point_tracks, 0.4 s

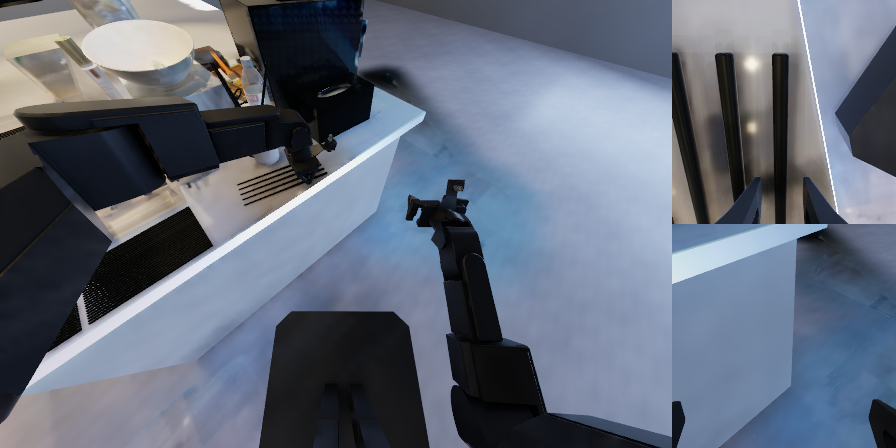R 266 -73 544, 1 -64 77, 100 1 0, 99. L -90 -142 588, 4 48 87, 48 76 -44, 22. Base. Camera 451, 0 -50 -87
0: (446.3, 225.4, 0.452)
1: (407.2, 198.5, 0.544)
2: (448.3, 199.0, 0.544)
10: (298.9, 146.2, 0.483)
11: (309.9, 183.2, 0.578)
12: (304.3, 174.4, 0.597)
base: (0.000, 0.000, 0.000)

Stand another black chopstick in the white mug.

0: (446.3, 225.4, 0.452)
1: (407.2, 198.5, 0.544)
2: (448.4, 199.0, 0.544)
10: (298.7, 146.7, 0.485)
11: (308.1, 181.1, 0.585)
12: (305.4, 177.0, 0.594)
